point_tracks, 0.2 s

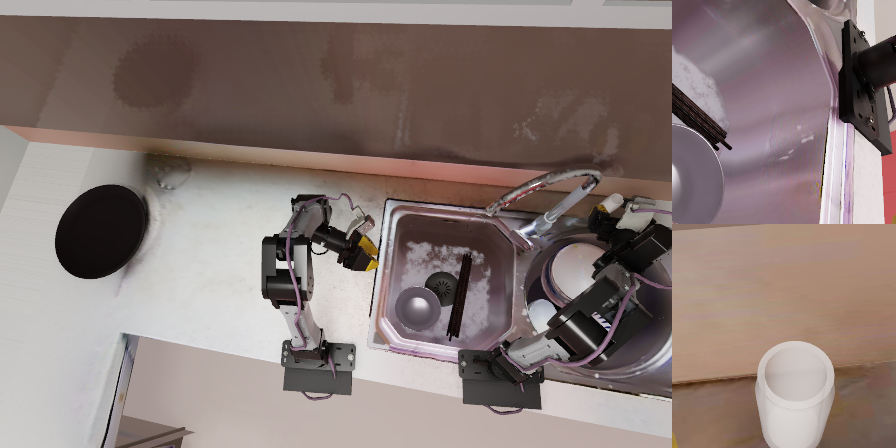R 694 -28 1039, 32 -67 67, 95 21 -25, 70. L 97 86 1086, 91 41 11, -6 38 -92, 65. Camera 1373, -16 -30 -94
0: (625.0, 246.7, 0.959)
1: (598.3, 208.7, 1.050)
2: (638.9, 216.2, 1.028)
10: (331.4, 238.6, 1.073)
11: (374.3, 265.2, 1.046)
12: (373.6, 250.2, 1.125)

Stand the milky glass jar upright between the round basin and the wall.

0: (628.6, 259.5, 0.930)
1: (599.3, 220.3, 1.024)
2: (641.2, 228.1, 1.003)
10: (331.4, 238.7, 1.073)
11: (374.3, 265.4, 1.046)
12: (373.5, 250.3, 1.125)
